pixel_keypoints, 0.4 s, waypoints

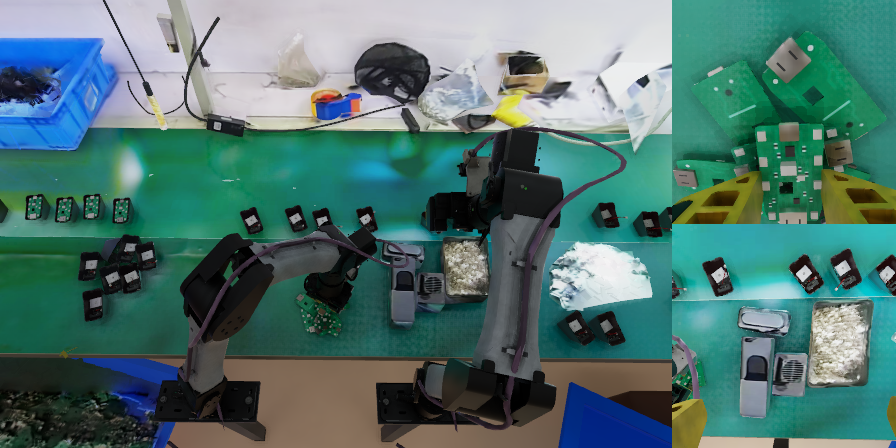R 235 -12 732, -3 9 100, 100 0 3, 94. L -21 185 938, -8 59 80, 86 45 -24, 30. Camera 918, 1 -54 -84

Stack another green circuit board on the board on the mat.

R654478500 L495578489500621492484607490
